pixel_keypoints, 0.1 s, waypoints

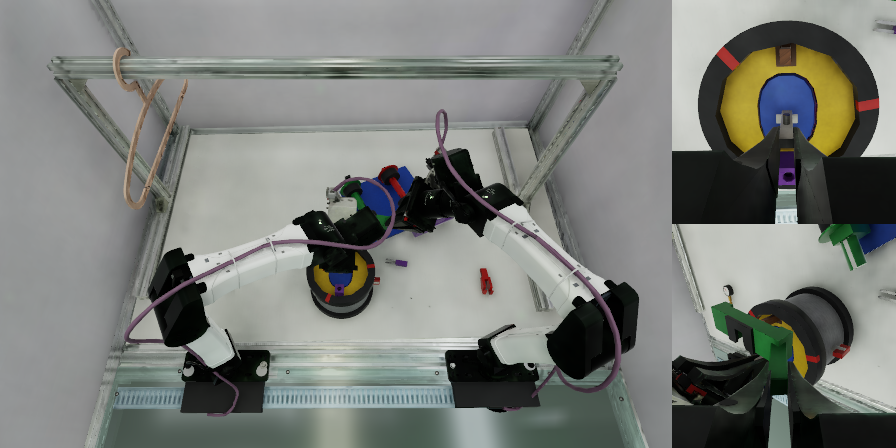R 126 -8 862, -55 1 84, 75 44 49, 12. L 9 88 888, 6 2 100, 100 4 -6, 10. Camera 969, -4 -51 -86

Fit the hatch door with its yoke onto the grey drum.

R571513544530518539536522532 L501564500509558501500557500
